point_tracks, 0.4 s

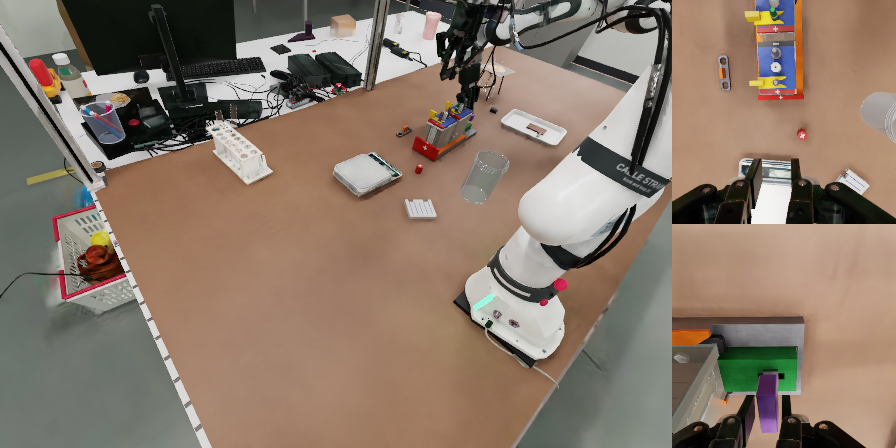R 518 -433 1224, 19 83 52, 73 -47 49, 27. L 323 -434 899, -8 65 76, 68 59 -43, 28. Camera 672, 8 -66 -75
0: (469.7, 80.4, 1.162)
1: (465.4, 115.0, 1.213)
2: (471.6, 111.5, 1.236)
10: (464.7, 25.7, 0.809)
11: (455.5, 76.1, 0.889)
12: (441.5, 69.7, 0.910)

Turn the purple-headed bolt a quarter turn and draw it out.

0: (469.9, 80.2, 1.161)
1: (465.8, 114.8, 1.213)
2: (471.7, 111.4, 1.235)
10: (464.7, 25.8, 0.809)
11: (455.4, 76.1, 0.889)
12: (441.4, 69.8, 0.910)
